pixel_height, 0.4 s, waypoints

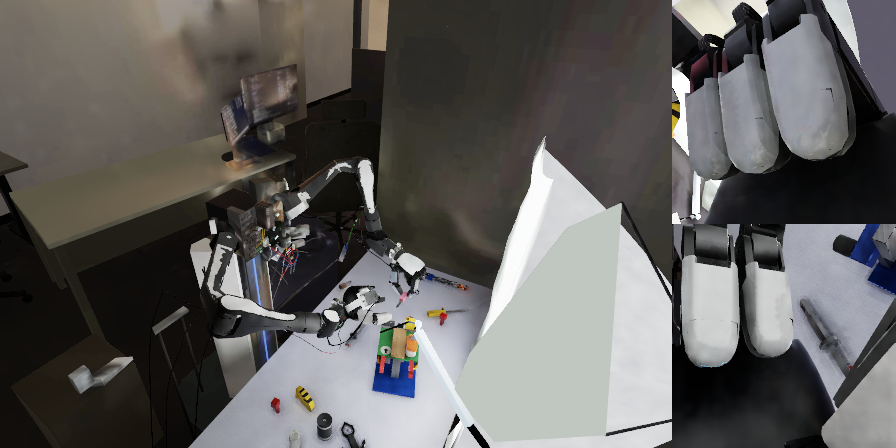R 154 879 922, 92 39 -4, 6 -24 -97, 89, tips 29 131 76, 32 16 84, 22 77 10, 38 76 -3, 52 74 -17. L 256 992 1102, -28 66 -70, 87 -14 -47, 14, tips 33 -89 72, 34 -47 74, 21 -71 12, 36 -70 -1, 51 -70 -13. Camera 1092, 0 53 85, 100 0 0

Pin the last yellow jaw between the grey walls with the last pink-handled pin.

R376302213472464470505t500500500i500501500 L394303140493467489486
